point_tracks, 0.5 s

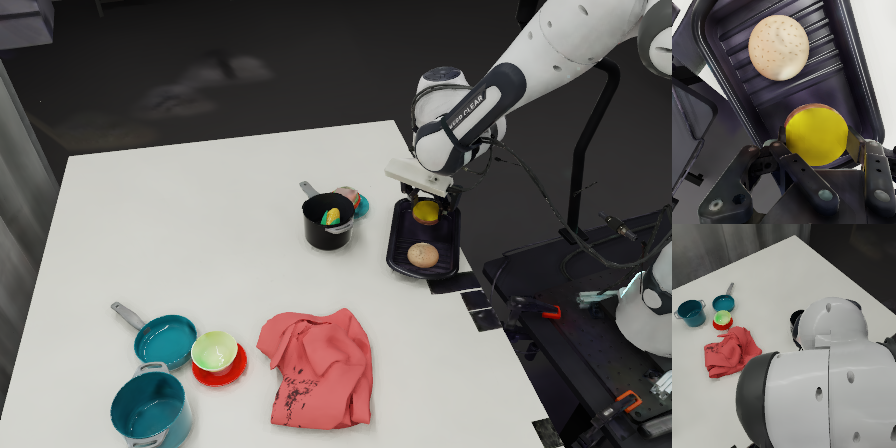R 207 -27 1208, 4 72 69, -82 -37 44, 64. Camera 866, 0 -73 -69
0: (431.7, 170.2, 1.125)
1: (444.4, 218.7, 1.190)
2: (411.1, 205.4, 1.226)

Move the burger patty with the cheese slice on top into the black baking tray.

0: (434.9, 168.9, 1.120)
1: (436.8, 215.2, 1.193)
2: (419.4, 207.7, 1.211)
